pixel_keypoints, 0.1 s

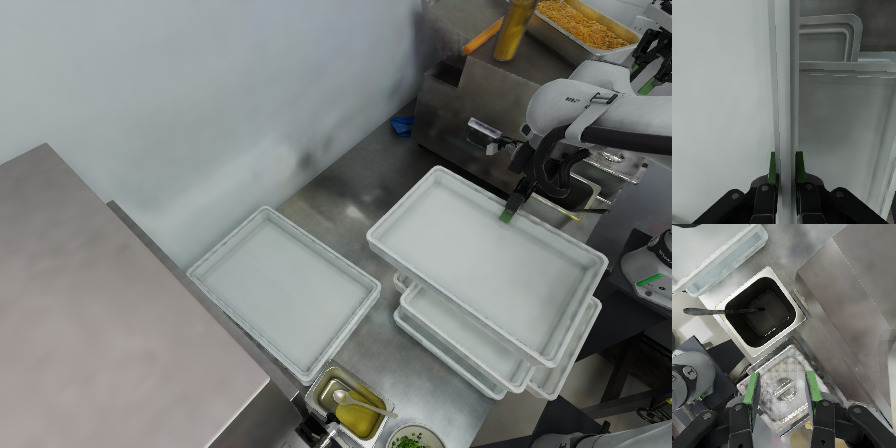R 698 -325 817, -25 61 75, -23 -79 56, 45. L 405 -21 834, -23 77 60, 62 -36 69, 16. Camera 910, 0 -58 -82

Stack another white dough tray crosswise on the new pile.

R850212500811304497789278502 L727437506696497500694501513
